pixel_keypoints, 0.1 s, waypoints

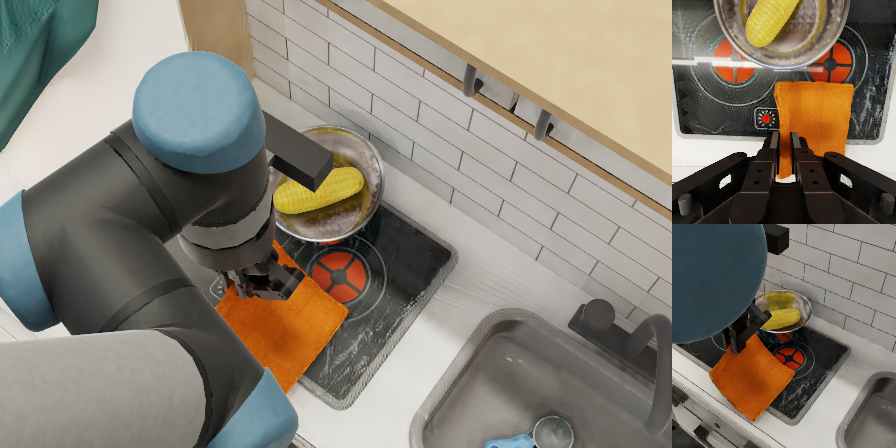R -83 45 877, 0 40 92, 82 52 -23, 9. Camera 957, 0 -40 -92

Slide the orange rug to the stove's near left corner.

R321407554334489546351506549
